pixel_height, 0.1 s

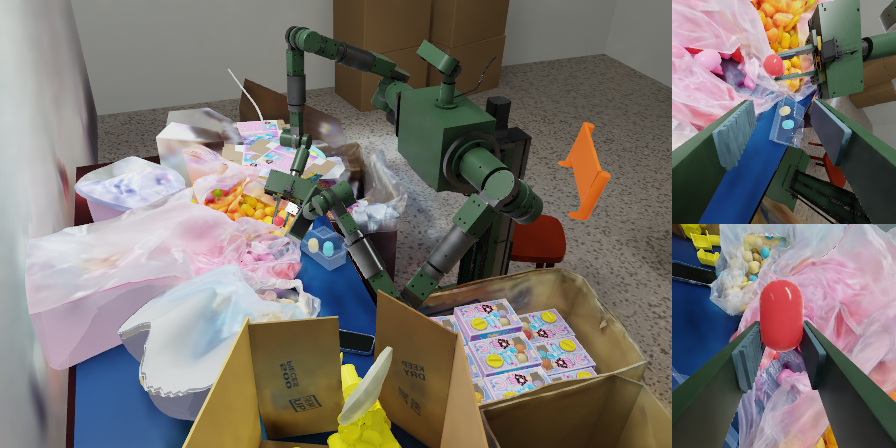R -175 1101 1629, -28 57 -77, -96 -23 18, 31. L -109 1031 1530, -24 64 73, 48 -57 67, 52. Camera 1286, 0 56 83, 100 0 0

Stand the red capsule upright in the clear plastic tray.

R288221181481517504489 L299220255500500500499
